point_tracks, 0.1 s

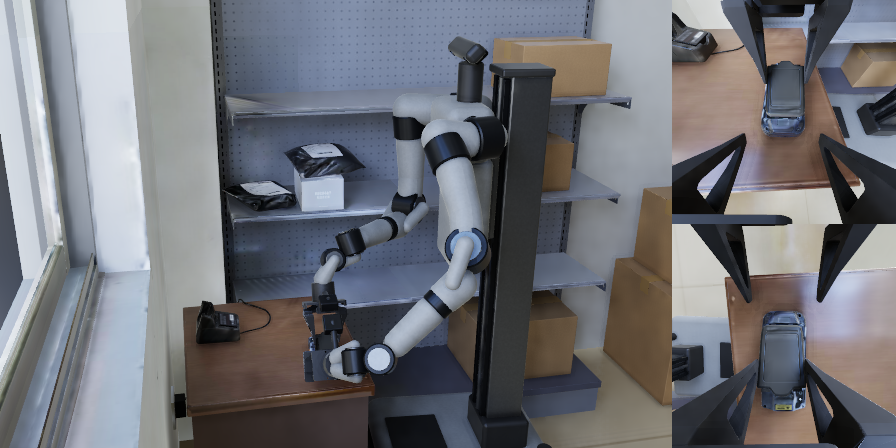R -23 276 1802, 7 100 -4, -99 6 -14, 54. L -12 326 1724, -13 21 97, 99 -5 15, 87. Camera 935, 0 -94 -34
0: (323.1, 288.4, 1.807)
1: (341.6, 336.9, 1.807)
2: (311.0, 339.4, 1.797)
10: (337.6, 363.7, 1.608)
11: (353.5, 363.4, 1.732)
12: (307.5, 367.1, 1.716)

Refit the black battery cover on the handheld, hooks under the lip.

0: (325.1, 290.6, 1.809)
1: (341.9, 339.0, 1.810)
2: (315.5, 341.4, 1.801)
10: (337.4, 363.5, 1.614)
11: (353.6, 363.3, 1.738)
12: (307.5, 367.1, 1.722)
